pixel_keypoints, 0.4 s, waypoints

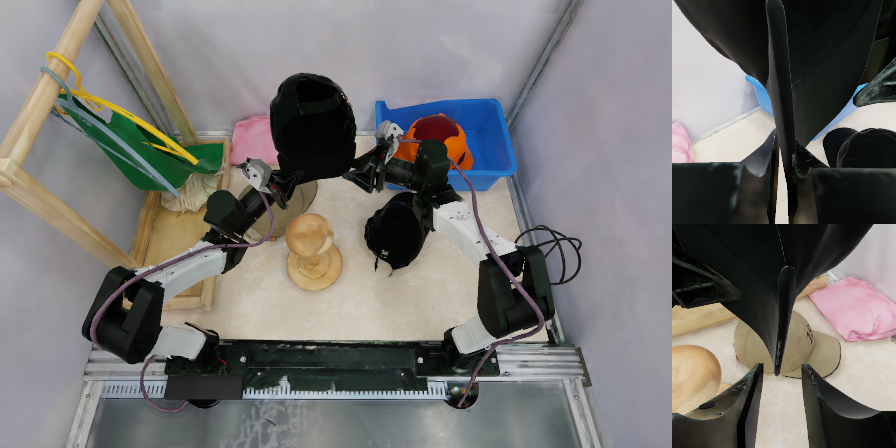R 34 -130 870, -93 -31 22, 38 -80 47, 32. L -90 -123 865, 67 -73 13, 72 60 -35, 2. Camera 983, -2 -50 -87

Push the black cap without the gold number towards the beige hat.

R587454493534447499541420501 L426477500464424501460419499
